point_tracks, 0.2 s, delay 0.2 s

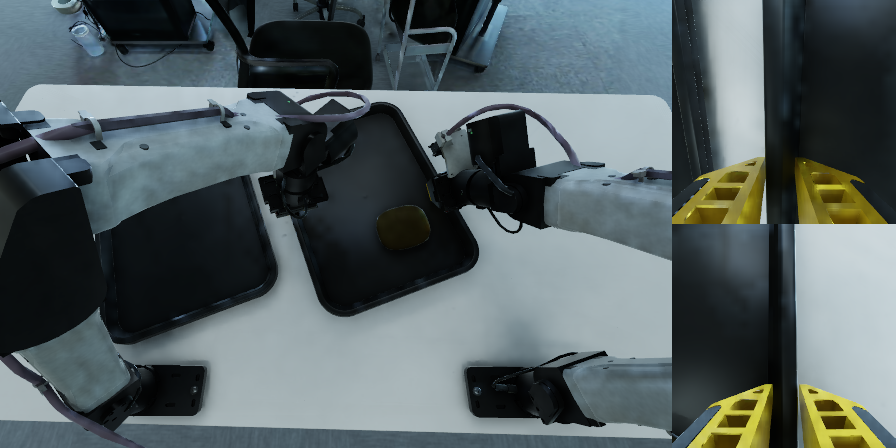R 209 -76 579, -13 -16 98, 93 -35 7, 16. L -85 -36 560, -19 25 95, 93 -27 25, 17. Camera 548, 0 -39 -92
0: (478.3, 187.8, 0.461)
1: (433.3, 188.7, 0.577)
2: (450.0, 182.5, 0.580)
10: (295.1, 180.4, 0.446)
11: (301.1, 202.7, 0.565)
12: (282.2, 207.6, 0.555)

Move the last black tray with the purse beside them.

0: (478.3, 183.0, 0.454)
1: (436.4, 181.5, 0.570)
2: (445.7, 177.7, 0.571)
10: (293.4, 177.1, 0.439)
11: (296.3, 200.3, 0.556)
12: (286.1, 203.1, 0.551)
